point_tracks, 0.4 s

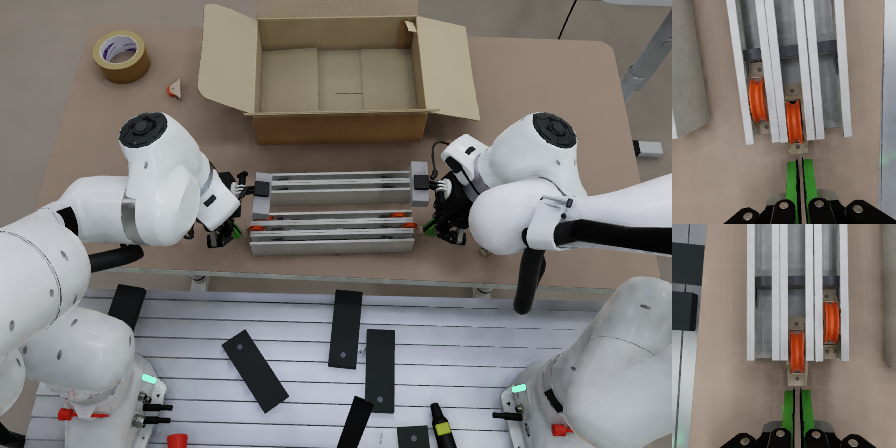R 182 9 1098, -36 41 84, -2 -90 43, 7. L -193 14 1090, 20 42 89, 2 90 -43, 6. Camera 1026, 0 -43 -90
0: (468.0, 200.1, 0.998)
1: (433.5, 235.2, 1.092)
2: (432.1, 222.3, 1.104)
10: (207.3, 202.4, 0.983)
11: (232.2, 238.1, 1.084)
12: (233.0, 225.4, 1.095)

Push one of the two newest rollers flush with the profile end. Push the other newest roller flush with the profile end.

0: (457.4, 200.8, 0.998)
1: (423.8, 235.8, 1.093)
2: (422.6, 223.0, 1.104)
10: (217.8, 202.9, 0.984)
11: (241.5, 238.7, 1.084)
12: (242.2, 225.6, 1.096)
